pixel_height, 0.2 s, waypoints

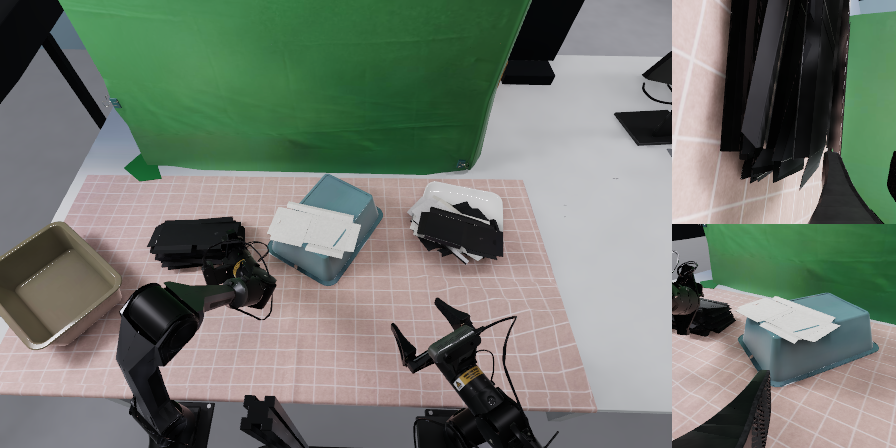R 162 721 270, -48 16 86, 87 0 49, 100. L -270 839 505, -50 42 75, -10 -90 43, 30. Camera 941, 0 83 56, 100 0 0

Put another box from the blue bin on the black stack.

R419318220500500500500 L234251111494503497501
